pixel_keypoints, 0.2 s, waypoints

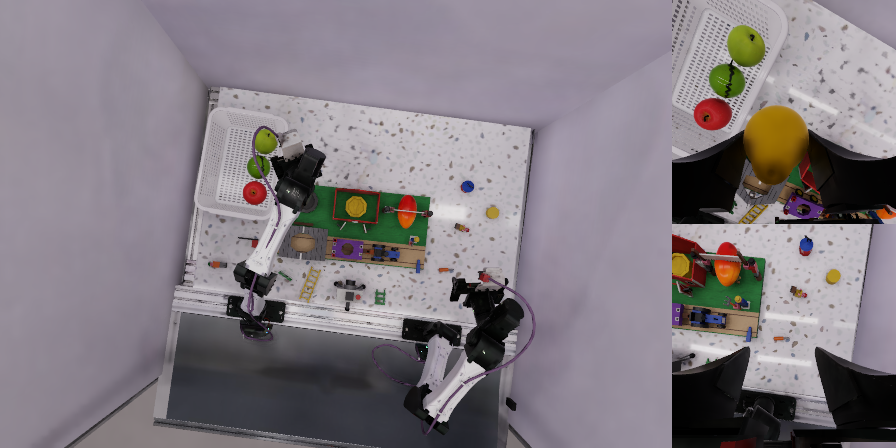R 386 160 1184, -1 -73 69, 100 -2 0, 84. L -117 -168 1238, -22 -54 81, 94 -34 3, 73. Camera 1429, -1 -4 -100

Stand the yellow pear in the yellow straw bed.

R644638500616583500649582500 L489462490502428489474432491
